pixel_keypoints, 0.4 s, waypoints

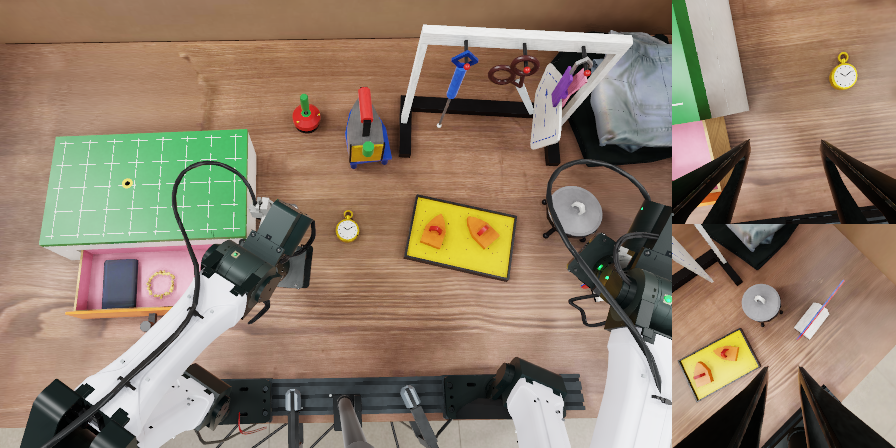R 396 61 710, 34 -7 94, 74 64 -22, 30. L -95 61 826, 6 -2 100, 99 10 -5, 71. Camera 903, 0 -32 -95

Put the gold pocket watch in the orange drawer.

R783583500752546499779576501 L506500553534501546482493545
